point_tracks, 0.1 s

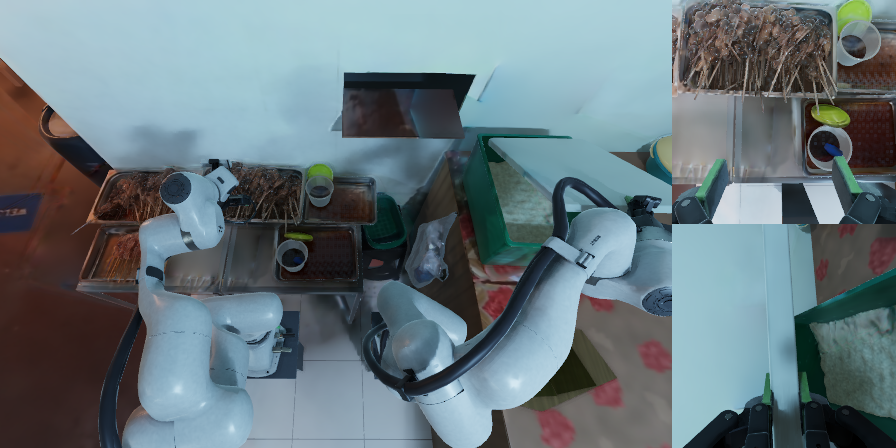R 722 -46 762, 47 -52 71, -3 80 60, 23. L -335 -68 995, 1 2 100, 100 -3 -1, 91. Camera 1125, 0 -46 -89
0: (639.3, 231.5, 0.676)
1: (633.8, 197.8, 0.748)
2: (623.2, 212.5, 0.775)
10: (217.3, 199.3, 0.875)
11: (249.1, 202.6, 0.994)
12: (214.9, 203.5, 0.995)

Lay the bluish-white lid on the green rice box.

0: (614.4, 250.4, 0.721)
1: (611.2, 216.5, 0.791)
2: (606.5, 222.2, 0.805)
